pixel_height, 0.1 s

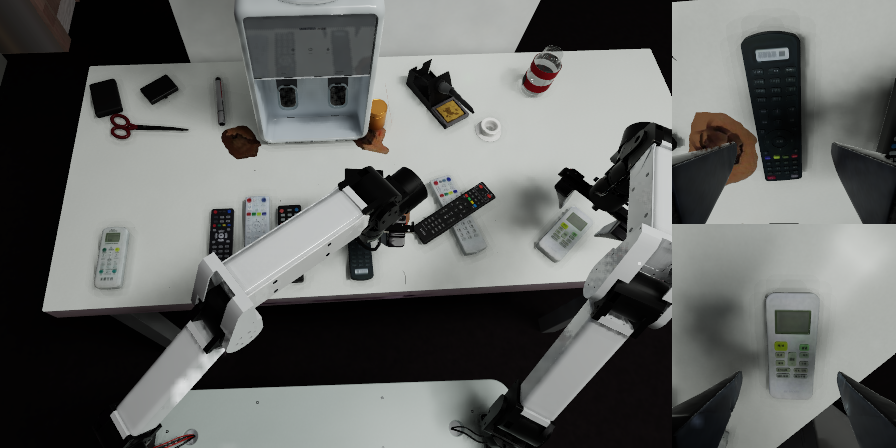R 495 818 389, -1 100 0, 69 0 -72, 79. L 66 821 350, -4 97 23, -100 -4 1, 70. Camera 893, 2 91 41, 100 -3 0

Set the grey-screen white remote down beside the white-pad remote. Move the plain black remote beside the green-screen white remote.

R580220072499499501501 L362233074504494497501
